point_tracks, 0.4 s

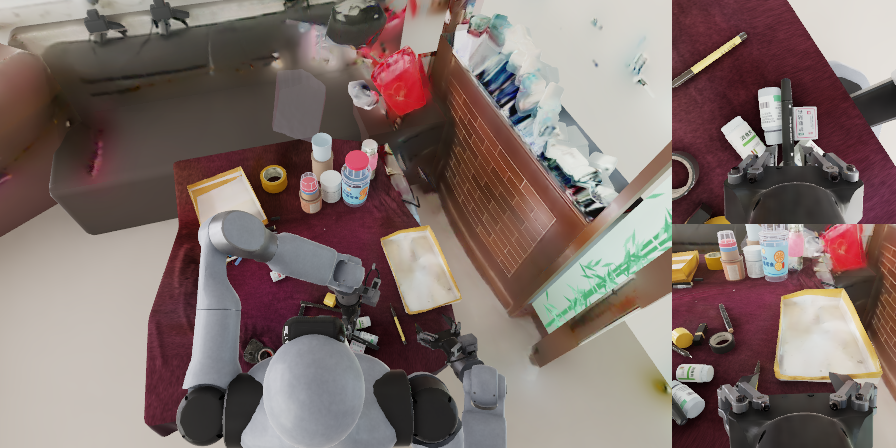R 286 293 1243, -23 -34 91, 96 -23 16, 90. L 48 347 1283, 7 74 67, -40 63 -66, 29. Camera 1313, 0 -54 -84
0: (448.3, 343.3, 1.134)
1: (412.7, 324.5, 1.235)
2: (445.6, 314.7, 1.252)
10: (349.4, 311.0, 1.203)
11: (348.1, 340.0, 1.267)
12: (354.0, 327.5, 1.299)

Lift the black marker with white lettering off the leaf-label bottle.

10: (349.6, 311.2, 1.203)
11: (349.9, 336.7, 1.275)
12: (352.6, 331.0, 1.290)
